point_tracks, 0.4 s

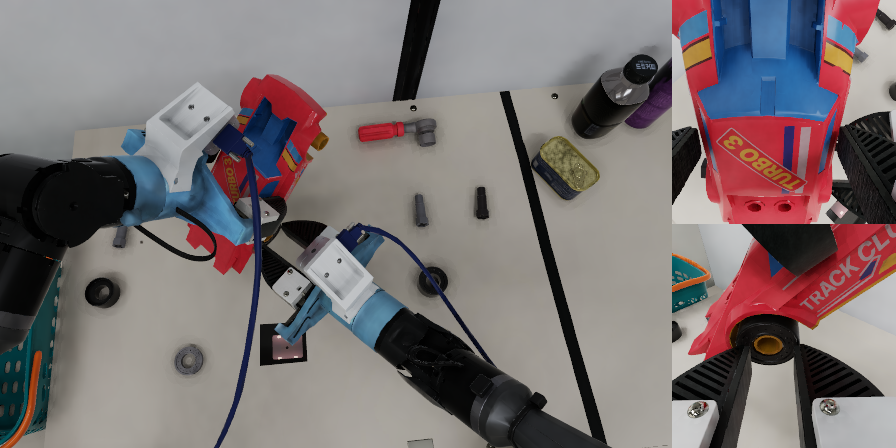R -71 25 593, -71 -48 52, 66 -71 25, 28. L -111 -52 545, 39 -14 91, 76 61 -23, 93. Camera 723, -1 -33 -94
0: (348.9, 296.1, 0.531)
1: (267.3, 257.4, 0.587)
2: (293.5, 229.8, 0.599)
10: (167.0, 187.1, 0.436)
11: (276.2, 208.8, 0.532)
12: (207.2, 151.8, 0.558)

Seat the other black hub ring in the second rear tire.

0: (359.3, 304.2, 0.529)
1: (276.8, 264.2, 0.585)
2: (302.1, 237.2, 0.597)
10: (168.5, 187.8, 0.436)
11: (265.6, 199.3, 0.536)
12: (220.6, 162.3, 0.554)
